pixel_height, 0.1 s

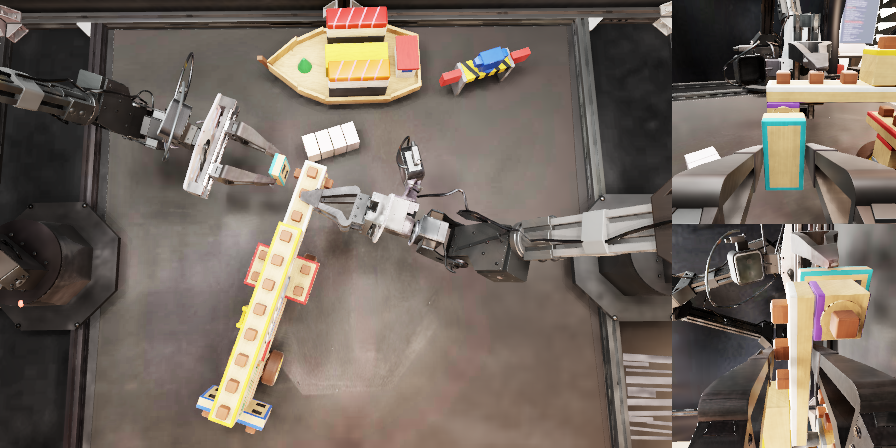R -35 562 110, -95 0 32, 0 100 0, 25. L -93 601 163, 95 0 -32, -32 -1 -95, 30. Camera 697, 0 99 13, 100 0 0

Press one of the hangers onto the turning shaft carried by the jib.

R310198135500500500475 L275168096501500500470
